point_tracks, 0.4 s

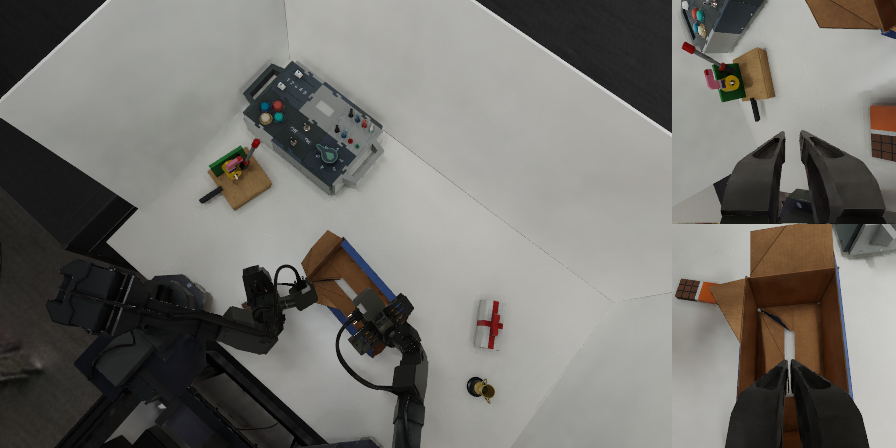R 61 183 1076, -42 -31 85, 76 -64 14, 0. L -167 113 1081, -15 -51 85, 20 82 53, 11. Camera 1269, 1 -22 -98
0: (390.6, 332.9, 0.974)
1: (359.8, 308.6, 1.075)
2: (366.5, 302.7, 1.078)
10: (262.6, 309.3, 0.979)
11: (263.5, 279.5, 1.089)
12: (259.5, 268.9, 1.073)

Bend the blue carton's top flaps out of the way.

0: (389.8, 333.2, 0.975)
1: (358.9, 309.1, 1.076)
2: (365.5, 303.2, 1.079)
10: (278.6, 297.2, 0.971)
11: (270.4, 291.0, 1.087)
12: (266.7, 283.0, 1.083)
